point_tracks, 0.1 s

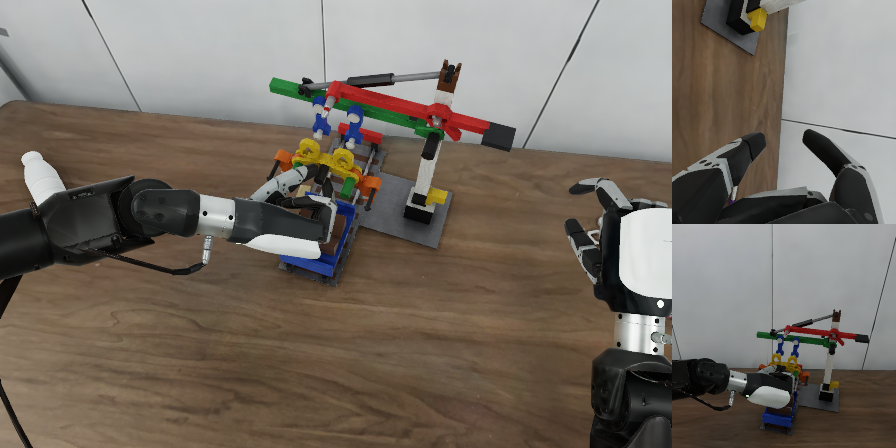R 298 -20 654, -16 -40 90, 0 -92 -40, 30, tips -9 130 178, -6 181 173, -12 129 110, -34 125 105, -51 127 109. L -19 -65 712, 37 -81 46, 64 58 50, 13, tips 51 140 168, 46 173 161, 41 132 105, 62 128 97, 78 128 96. Camera 759, -1 -47 -88
0: (640.6, 250.8, 0.546)
1: (570.8, 226.5, 0.664)
2: (578.4, 189.0, 0.644)
3: (-0.009, 0.130, 0.178)
4: (-0.006, 0.181, 0.173)
5: (-0.012, 0.129, 0.110)
6: (-0.034, 0.125, 0.105)
7: (-0.051, 0.127, 0.109)
10: (285.3, 249.4, 0.656)
11: (329.6, 183.4, 0.720)
12: (313.8, 168.4, 0.703)
13: (0.051, 0.140, 0.168)
14: (0.046, 0.173, 0.161)
15: (0.041, 0.132, 0.105)
16: (0.062, 0.128, 0.097)
17: (0.078, 0.128, 0.096)

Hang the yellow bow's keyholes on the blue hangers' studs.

0: (640.5, 250.7, 0.545)
1: (570.5, 228.0, 0.665)
2: (578.6, 187.3, 0.643)
10: (285.6, 248.6, 0.659)
11: (325.9, 179.9, 0.720)
12: (316.2, 170.8, 0.710)
13: (0.051, 0.139, 0.168)
